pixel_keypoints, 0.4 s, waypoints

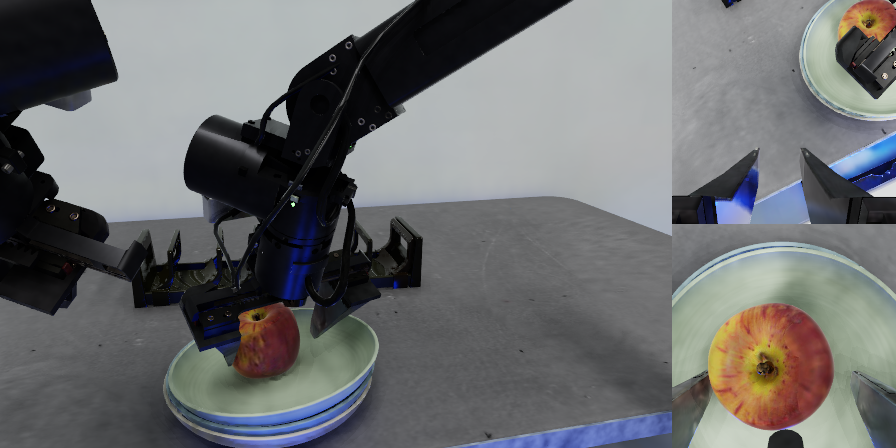R -58 111 503, -21 77 60, 84 -17 51, 87. L -188 41 340, -6 55 83, 95 29 -13, 25. Camera 314, 0 -96 -29

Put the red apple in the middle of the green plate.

R474429414389620419503576433 L120417500243614499175578501
